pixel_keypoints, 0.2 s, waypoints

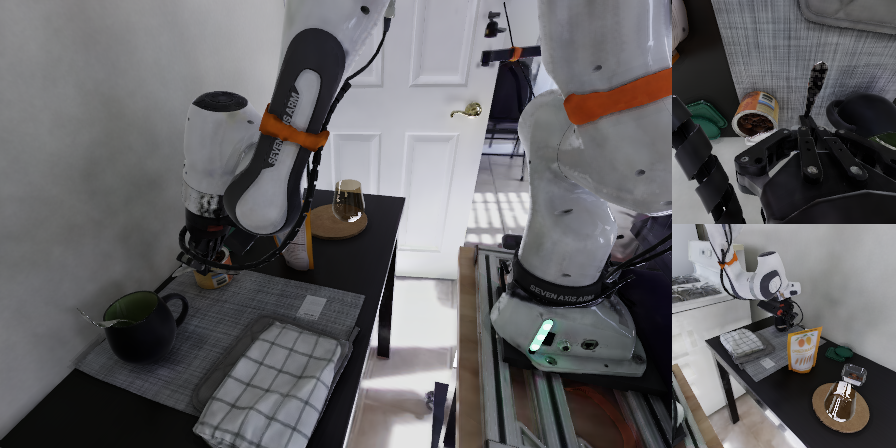R -257 85 675, -30 72 62, -33 53 -78, 6. Camera 534, -4 -84 -54

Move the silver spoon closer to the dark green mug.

R381531497376582502369591510
